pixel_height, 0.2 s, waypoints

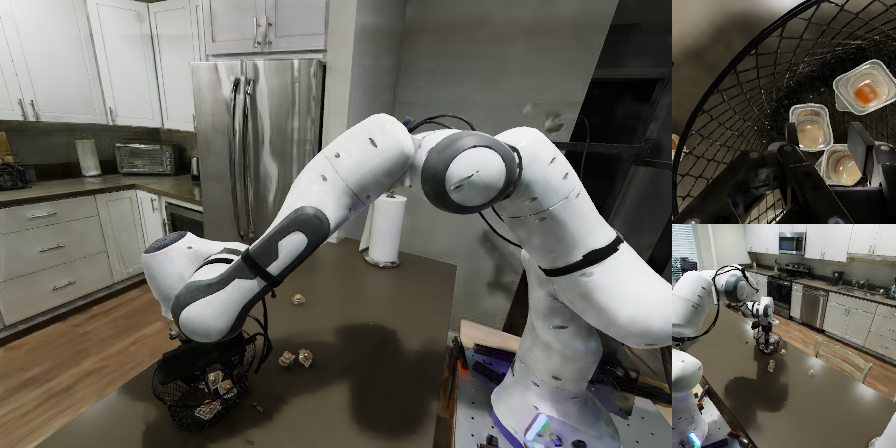R -206 534 435, 17 98 7, -89 19 -41, 42. Camera 575, 3 34 94, 100 -8 0

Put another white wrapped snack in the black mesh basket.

R232345132499497499501
